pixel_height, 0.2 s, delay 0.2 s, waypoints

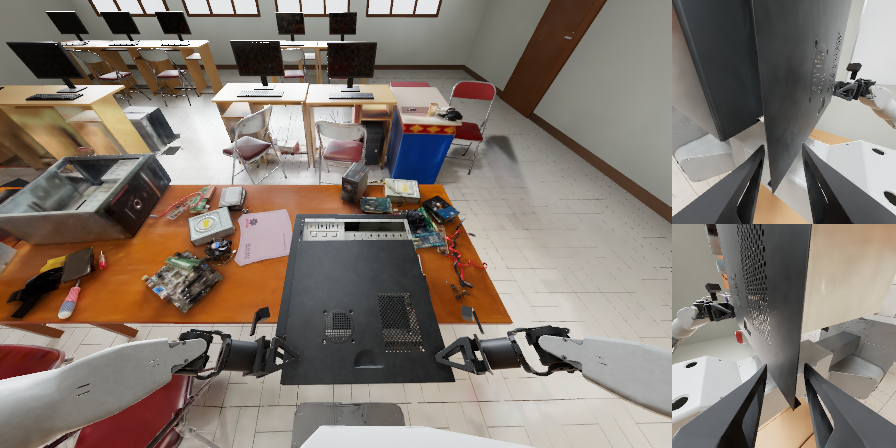R 259 600 92, -84 55 -1, 55 84 0, 43. L -108 600 90, 84 54 1, 54 -84 0, 44. Base. Head 0 50. Camera 784, 0 76 65, 100 0 0

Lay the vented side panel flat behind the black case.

R444359184501500500477 L290360183500500501476 B500500500
